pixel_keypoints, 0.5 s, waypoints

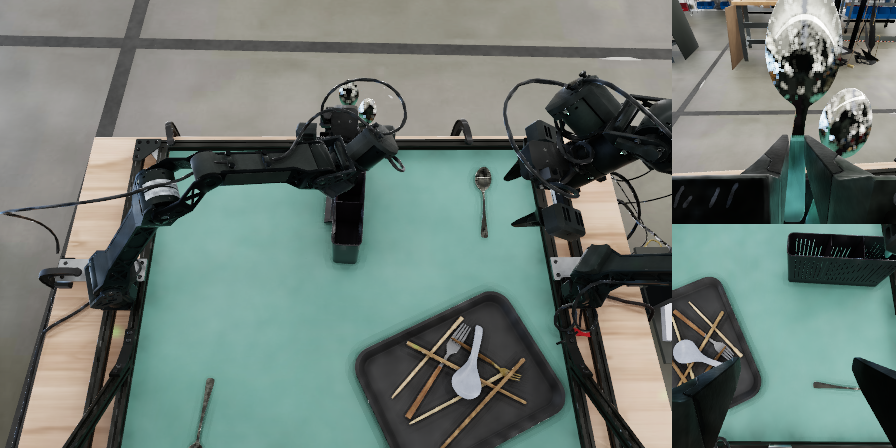R 290 -40 810, -52 37 77, 0 -90 44, 80. L 24 -208 1016, 7 -68 73, 100 5 -6, 10. Camera 1016, -1 -42 -91

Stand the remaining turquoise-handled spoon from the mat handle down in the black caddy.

R745412500 L508413533516362530507362530
